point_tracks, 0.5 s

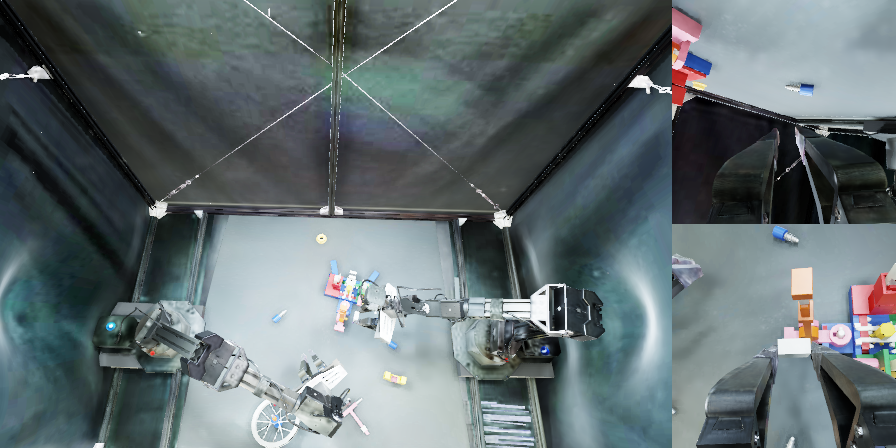R 64 260 1134, -77 23 60, 20 -81 56, 23. L -77 362 1118, -30 -41 86, -82 57 -2, 13. Camera 1269, 3 -43 -90
0: (395.6, 312.9, 1.062)
1: (357.5, 324.3, 1.122)
2: (360.0, 310.0, 1.146)
10: (319.9, 388.5, 1.015)
11: (303.2, 359.0, 1.118)
12: (312.9, 352.1, 1.118)

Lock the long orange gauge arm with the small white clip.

0: (386.4, 315.6, 1.087)
1: (352.3, 319.3, 1.165)
2: (353.8, 312.5, 1.174)
10: (319.9, 388.5, 1.015)
11: (303.1, 359.0, 1.118)
12: (313.0, 352.1, 1.118)
